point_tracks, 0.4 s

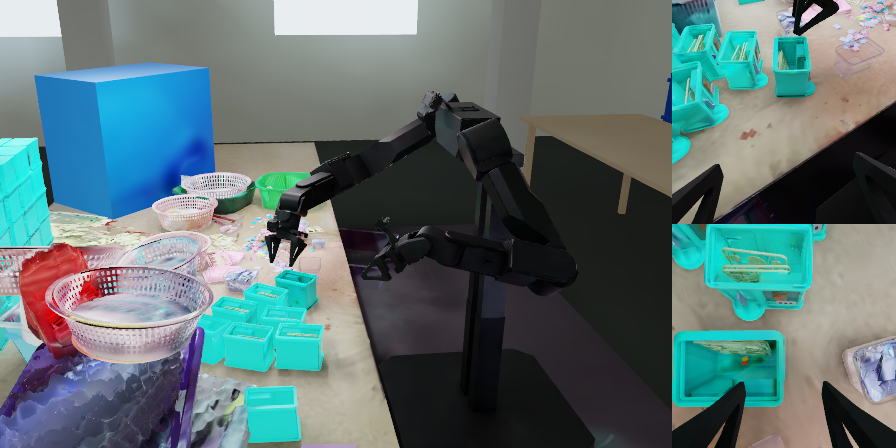R -153 104 1786, -19 98 -9, -91 -14 40, 59. L 93 113 1637, -77 43 48, 37 -32 87, 99. Camera 823, 0 -94 -34
0: (290.3, 219.2, 1.797)
1: (294.1, 263.2, 1.770)
2: (269.6, 258.5, 1.802)
10: (410.5, 248.8, 1.579)
11: (379.3, 259.3, 1.689)
12: (364.7, 277.0, 1.585)

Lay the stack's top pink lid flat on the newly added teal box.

0: (289.6, 218.0, 1.798)
1: (293.6, 262.0, 1.770)
2: (268.7, 257.3, 1.802)
10: (410.5, 248.7, 1.580)
11: (379.2, 259.3, 1.689)
12: (364.7, 277.0, 1.585)
